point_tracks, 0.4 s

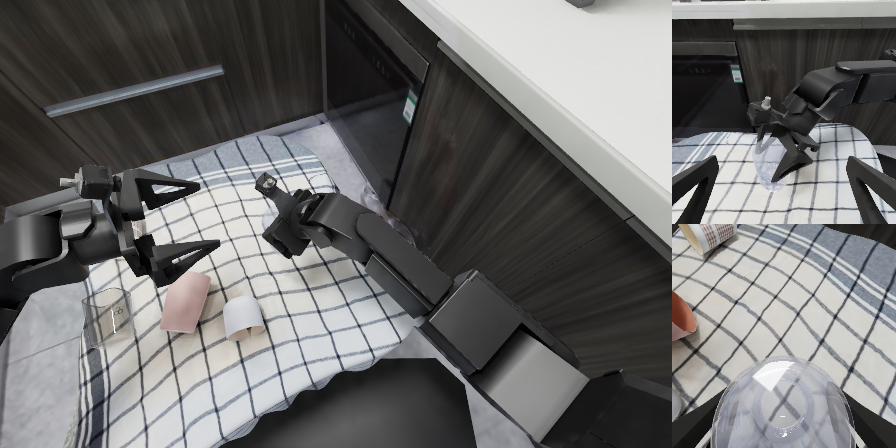R -112 1 582, -63 5 78, 49 -75 45, 67. L -185 -12 408, 86 -25 45, 45 78 -43, 98. Base. Camera 615, 0 -50 -87
0: (313.5, 221.2, 0.489)
1: (265.0, 242.1, 0.563)
2: (290.9, 208.4, 0.602)
10: (93.1, 239.1, 0.354)
11: (212.5, 250.6, 0.383)
12: (189.9, 183.6, 0.434)
base: (0.000, 0.000, 0.000)

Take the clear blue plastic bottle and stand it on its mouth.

0: (309.3, 227.9, 0.503)
1: (264.0, 246.4, 0.579)
2: (287.5, 214.7, 0.614)
10: (93.0, 239.1, 0.354)
11: (212.7, 251.1, 0.383)
12: (189.7, 183.3, 0.434)
